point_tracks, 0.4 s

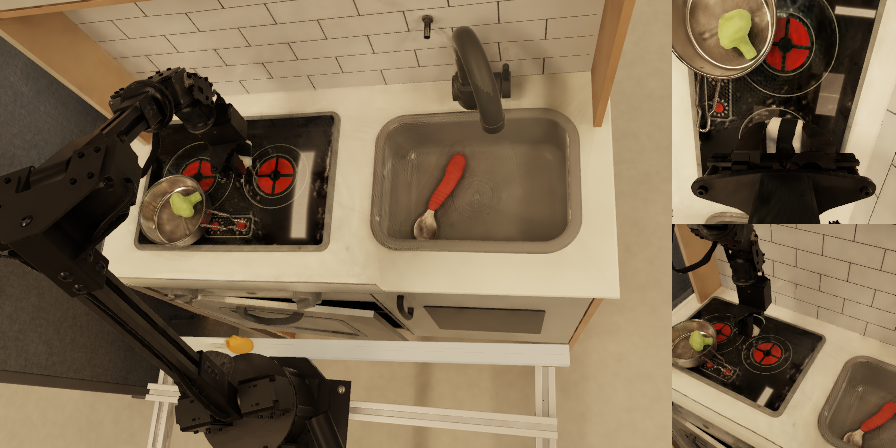R -127 -89 773, 27 32 91, -2 -94 34, 30. Camera 767, -27 -31 -91
0: (189.8, 107.1, 0.664)
1: (235.3, 172.1, 0.765)
2: (236.8, 136.4, 0.782)

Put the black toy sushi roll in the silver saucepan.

0: (168.3, 111.4, 0.648)
1: (219.3, 165.7, 0.753)
2: (218.4, 151.4, 0.761)
